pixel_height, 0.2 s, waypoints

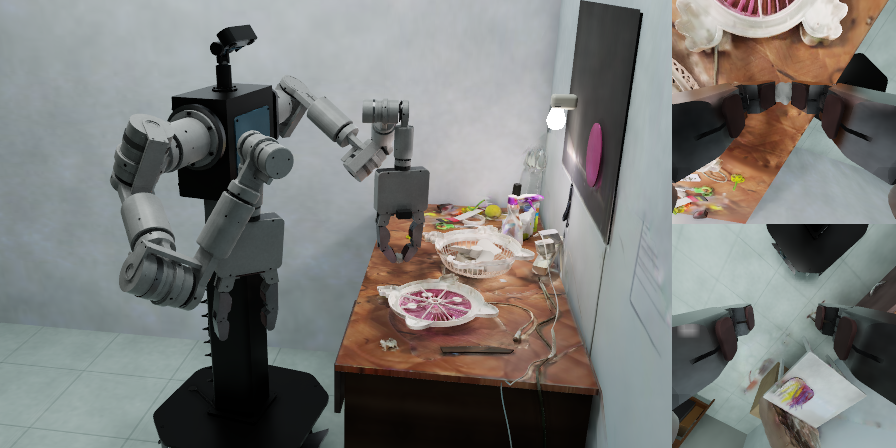R -214 769 1391, -8 99 6, 89 5 45, 101. L 187 787 1844, 0 100 1, -98 0 -20, 22. Camera 862, 0 34 94, 100 0 0

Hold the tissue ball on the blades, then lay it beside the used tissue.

R245328093500500500500 L399255089500499499499
